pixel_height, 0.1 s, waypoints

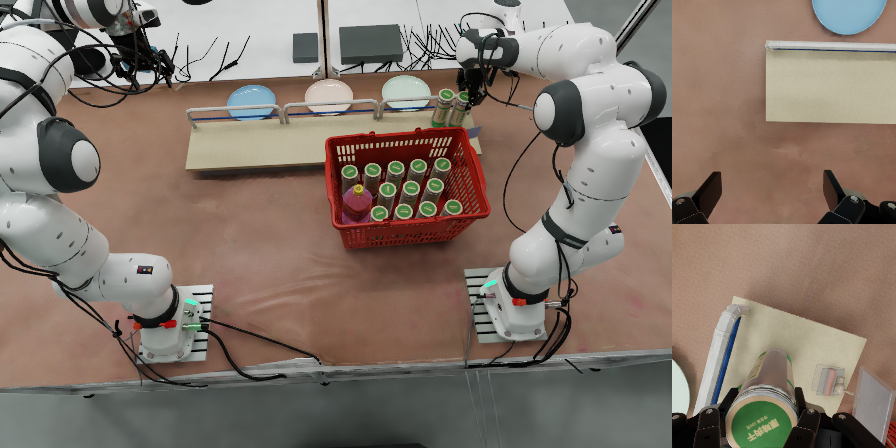R 425 983 944, -4 100 -3, 34 -2 -94, 54. L -535 767 811, 0 100 -9, 100 0 8, 89. Camera 1165, -2 90 44, 100 2 0

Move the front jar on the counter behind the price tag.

R464098185503502498459
